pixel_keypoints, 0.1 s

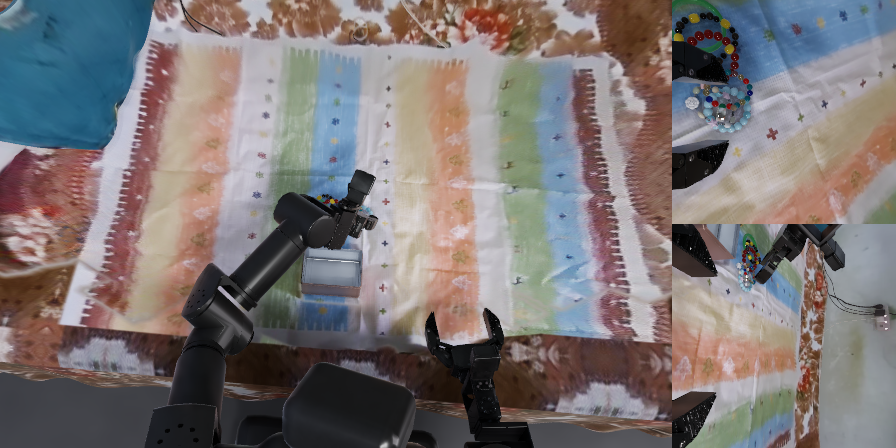R 264 175 1189, -7 -77 64, 100 -7 2, 82. L 61 -26 1393, 24 -13 96, 89 43 -16, 29. Camera 1357, 2 -38 -92

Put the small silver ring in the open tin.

L515493506535491505515478506
